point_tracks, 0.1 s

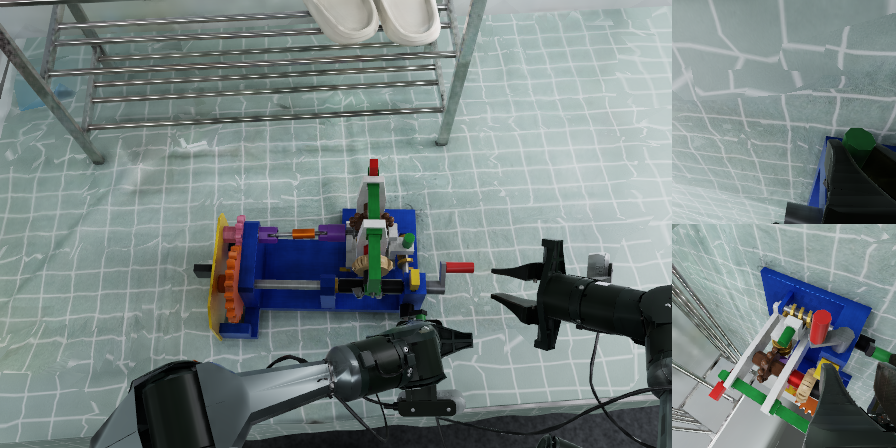R 231 84 786, -62 -8 78, -4 100 8, 29. L 127 167 839, 18 8 98, -98 7 18, 15. Camera 899, -1 -43 -90
0: (585.9, 300.7, 0.692)
1: (503.6, 266.8, 0.784)
2: (501.4, 301.8, 0.788)
10: (418.1, 346.9, 0.722)
11: (409.7, 336.9, 0.842)
12: (433.2, 336.2, 0.836)

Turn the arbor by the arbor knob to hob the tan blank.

0: (585.7, 300.6, 0.692)
1: (503.4, 266.3, 0.784)
2: (501.1, 302.0, 0.788)
10: (410.7, 342.9, 0.716)
11: (405.8, 332.7, 0.835)
12: (419.4, 332.1, 0.832)
